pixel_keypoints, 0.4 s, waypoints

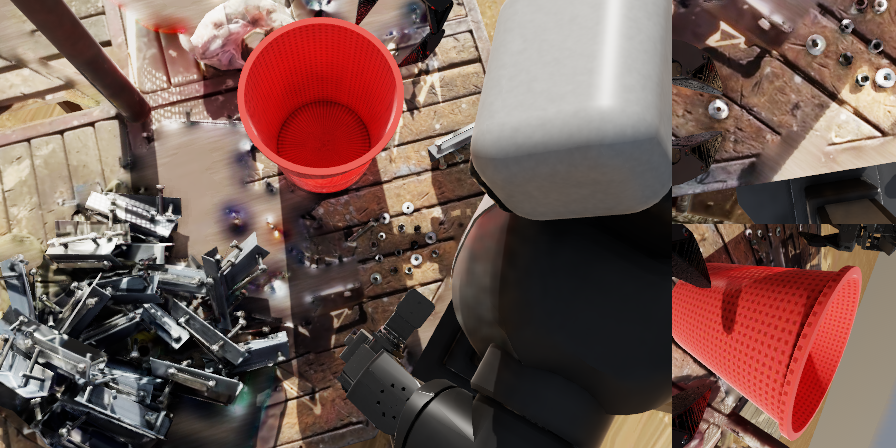R 63 -293 1066, -67 72 21, -75 -63 -23, 92. L 64 225 1128, 8 9 99, 77 63 -12, 38. Camera 1162, 0 -18 -98

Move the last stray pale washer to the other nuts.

R586159500560274500514210501 L534697500547699501524671500
